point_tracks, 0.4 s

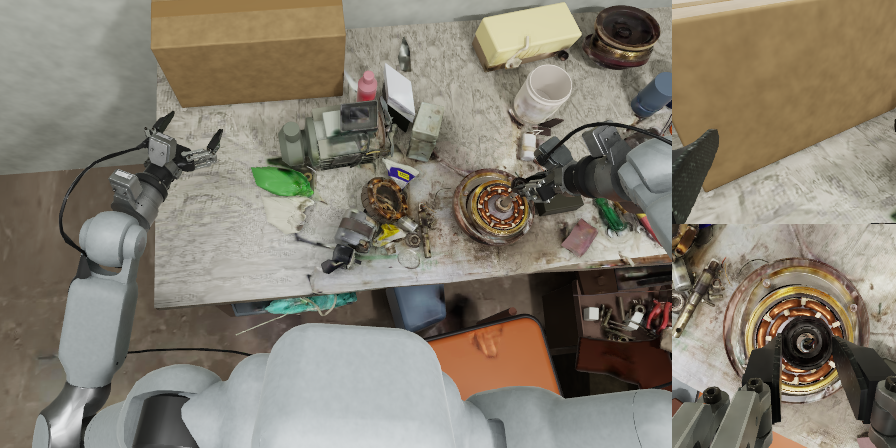R 357 -74 977, -26 0 96, 81 -54 22, 33. L -273 -207 1015, 35 -78 52, 93 35 -10, 100. Camera 1093, 2 -30 -95
0: (565.9, 180.0, 0.861)
1: (512.1, 192.7, 0.971)
2: (532.2, 178.2, 0.983)
10: (167.4, 163.2, 0.953)
11: (226.4, 130.2, 1.009)
12: (171.8, 110.1, 1.021)

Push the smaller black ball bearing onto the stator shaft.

0: (564.3, 182.9, 0.872)
1: (517.5, 190.7, 0.985)
2: (525.2, 185.2, 0.990)
